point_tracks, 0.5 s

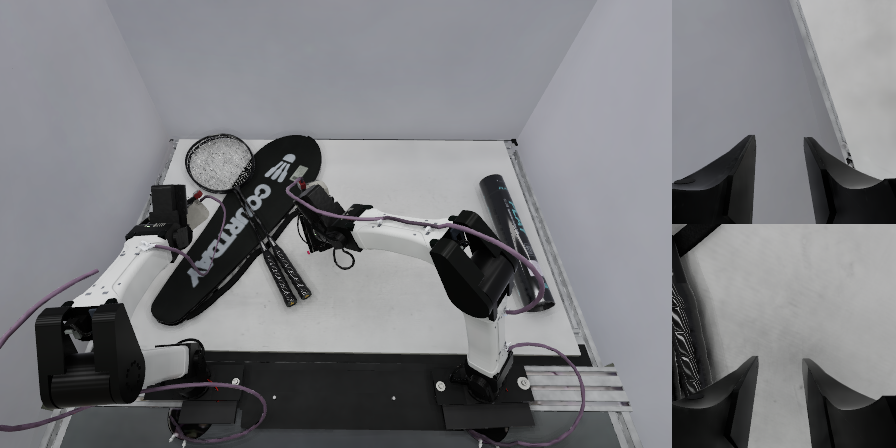R -43 43 917, -30 -4 95, 89 -36 27, 31. L -443 42 838, -61 -3 79, 52 74 43, 37. Camera 854, -1 -57 -82
0: (332.8, 245.6, 0.803)
1: (309.8, 244.8, 0.910)
2: (328.0, 237.3, 0.924)
10: (154.4, 246.3, 0.742)
11: (152.5, 251.1, 0.850)
12: (133.8, 233.2, 0.825)

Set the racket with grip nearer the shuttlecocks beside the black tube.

0: (304.2, 247.3, 0.817)
1: (281.7, 242.2, 0.920)
2: (299.0, 233.3, 0.933)
10: (154.4, 246.2, 0.742)
11: (152.3, 250.8, 0.850)
12: (134.0, 233.3, 0.825)
